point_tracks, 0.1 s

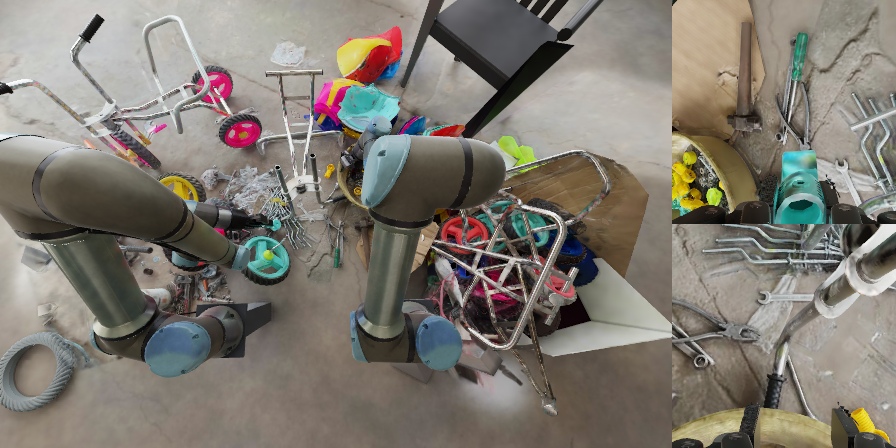R 43 -216 1041, -33 31 89, -57 -82 7, 44. L -270 -1 937, 58 11 81, -80 25 54, 26. Camera 1290, 1 -23 -97
0: (357.1, 159.5, 0.935)
1: (350.0, 180.5, 1.039)
2: (341.7, 168.8, 1.044)
10: (239.6, 220.0, 0.840)
11: (263.6, 225.3, 0.949)
12: (271.1, 222.4, 0.924)

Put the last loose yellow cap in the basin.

0: (349.7, 144.0, 0.959)
1: (348.7, 165.2, 1.069)
2: (338.2, 156.5, 1.073)
10: (217.9, 223.1, 0.826)
11: (245.2, 227.6, 0.932)
12: (248.6, 226.4, 0.923)
